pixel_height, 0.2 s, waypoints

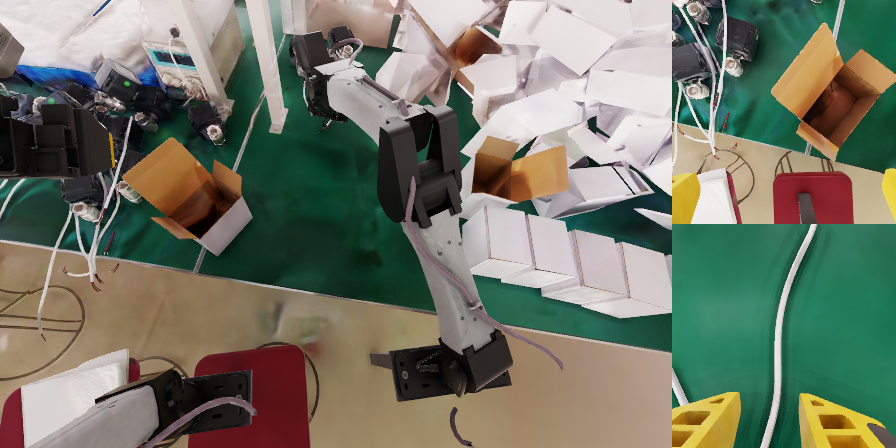R 20 510 568, 14 75 64, 97 2 -24, 29. L -295 248 188, -6 89 46, 99 1 10, 94. Camera 553, 5 91 42, 100 -5 0

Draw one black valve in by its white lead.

R335113014498498499499
